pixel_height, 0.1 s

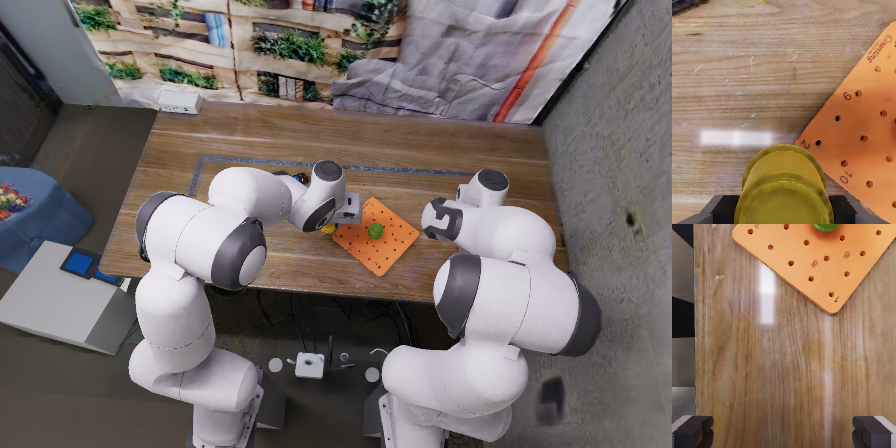R 369 1049 519, 2 100 0, 9 0 100, 76. L -6 1099 580, -1 100 2, 100 1 -7, 45. Camera 1222, 1 88 47, 100 -2 0

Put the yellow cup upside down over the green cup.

R460238174500499503502 L345222111498500499493
